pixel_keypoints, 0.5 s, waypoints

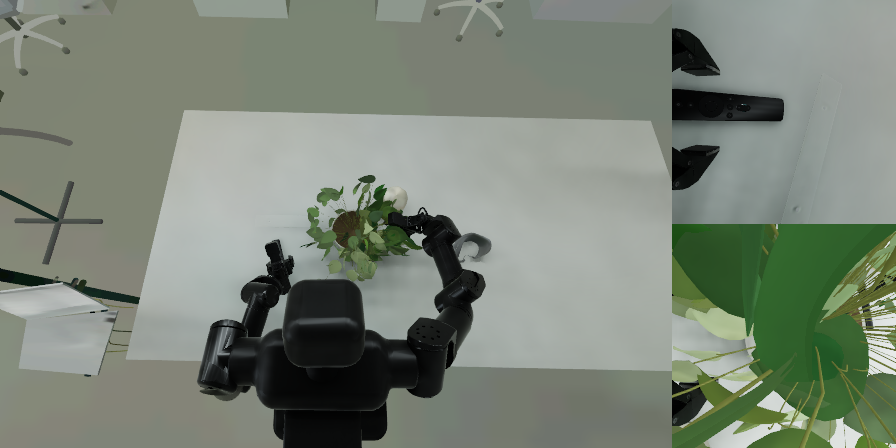R 207 42 1389, -62 23 75, 5 -94 33, 79. L -232 156 1381, -16 -22 96, 95 -28 10, 72. Camera 1403, 0 -34 -94

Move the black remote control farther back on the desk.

R571505500549534498549496502 L443564531453545528434553529
